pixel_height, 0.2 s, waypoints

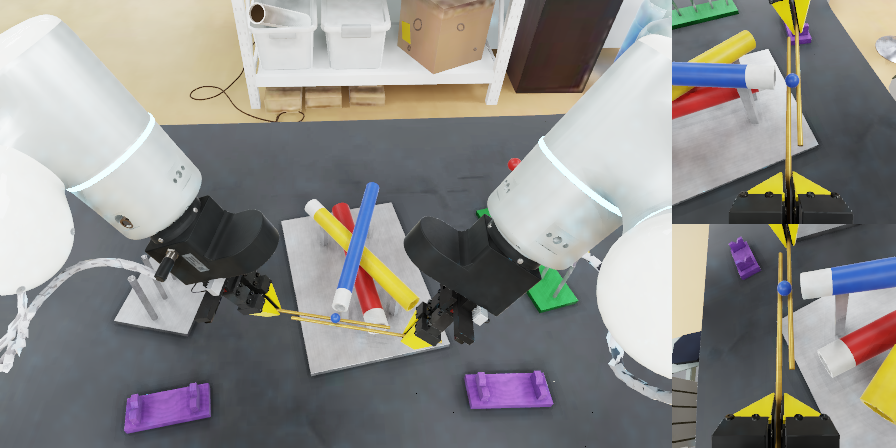R 87 504 262, -52 84 -16, 18 29 94, 3. L -90 504 304, 48 87 -8, -18 1 -98, 4. Camera 592, -1 75 66, 100 1 0

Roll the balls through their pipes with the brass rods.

R416339086499500501497 L267307086500499501496
